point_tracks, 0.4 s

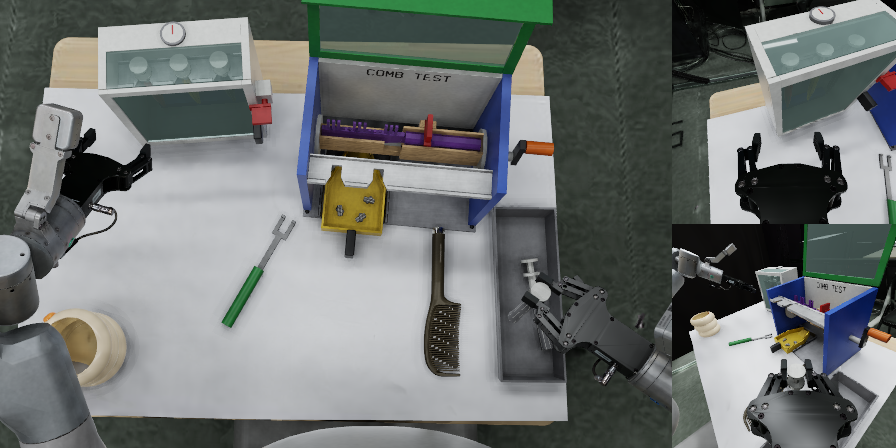R 249 83 834, -77 -56 29, 63 -72 29, 23. L -289 -101 907, 22 -64 74, 96 27 -5, 69. Camera 1036, 0 -22 -98
0: (630.5, 354.3, 0.799)
1: (531.7, 306.3, 0.827)
2: (551.2, 279.7, 0.840)
10: (70.3, 203.2, 0.818)
11: (148.3, 156.1, 0.905)
12: (84.1, 138.2, 0.909)

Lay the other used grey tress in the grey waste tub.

0: (641.4, 362.3, 0.798)
1: (544.8, 310.1, 0.831)
2: (559.6, 290.3, 0.841)
